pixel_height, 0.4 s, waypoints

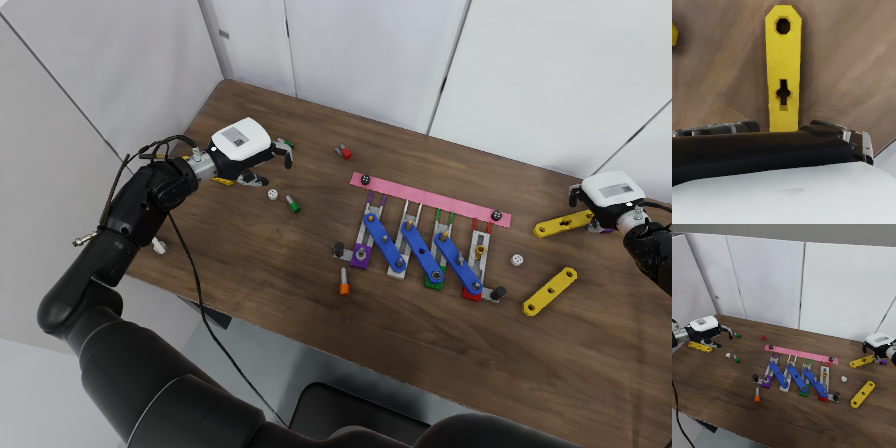R 543 771 403, 1 100 1, -28 0 96, 46, tips -48 125 171, -44 187 168, -39 122 101, -55 121 97, -76 122 92. L -123 675 449, 36 93 1, 80 -32 52, 44, tips 30 126 178, 28 186 176, 27 120 107, 46 120 106, 67 124 106. Camera 807, 0 90 44, 100 0 0

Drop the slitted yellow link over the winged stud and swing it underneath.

R576220014500500501505t500500500i500500500 L275173132500500500501i500500500
